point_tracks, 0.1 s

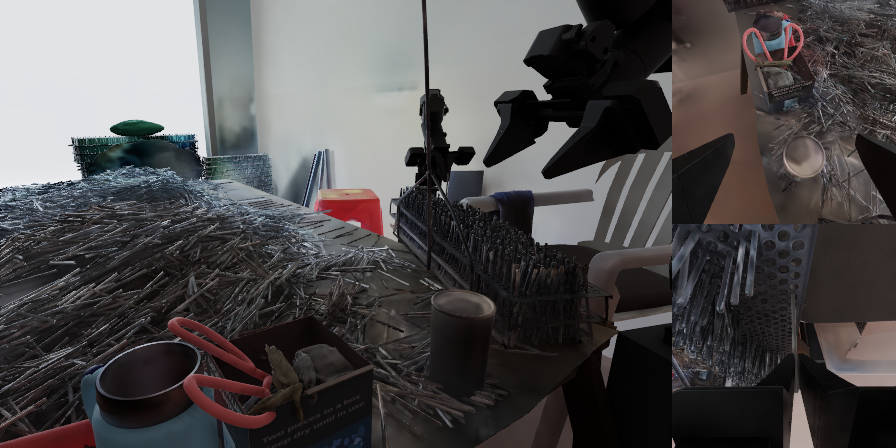R 295 -124 1065, 10 88 -46, 99 -4 14, 1. L 194 -64 417, -72 69 -2, -27 -26 93, 86. Camera 332, 0 -96 -27
0: (435.9, 142.6, 1.120)
1: (441.9, 177.8, 1.063)
2: (449.3, 177.6, 1.066)
10: (601.5, 84.6, 0.418)
11: (488.9, 157.7, 0.466)
12: (560.3, 169.1, 0.367)

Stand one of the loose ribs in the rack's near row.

0: (435.2, 150.3, 1.126)
1: (441.5, 185.6, 1.069)
2: (448.5, 185.3, 1.072)
10: (601.5, 84.6, 0.419)
11: (488.9, 157.6, 0.466)
12: (560.4, 169.1, 0.367)
